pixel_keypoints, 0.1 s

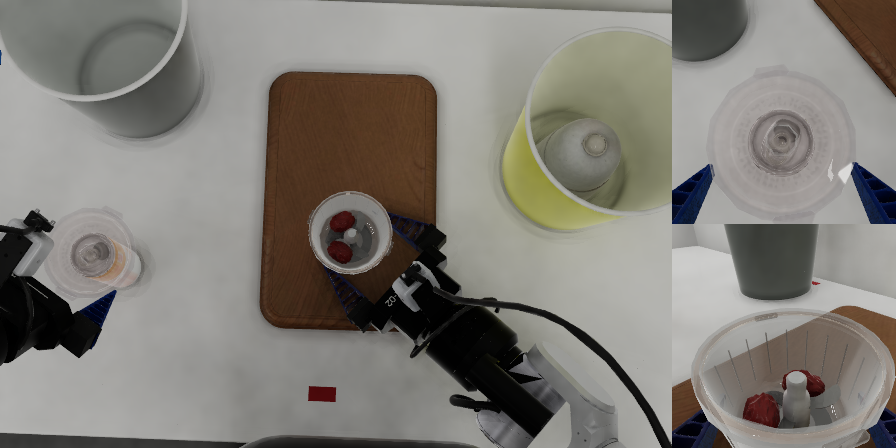R 21 20 997, -73 -63 28, 68 -73 13, 90. L -292 51 888, 36 -35 86, 82 57 -10, 98. Camera 1034, 0 -17 -99

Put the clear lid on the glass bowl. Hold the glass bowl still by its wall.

R589617500489569500544480500 L180631477296602480219513479
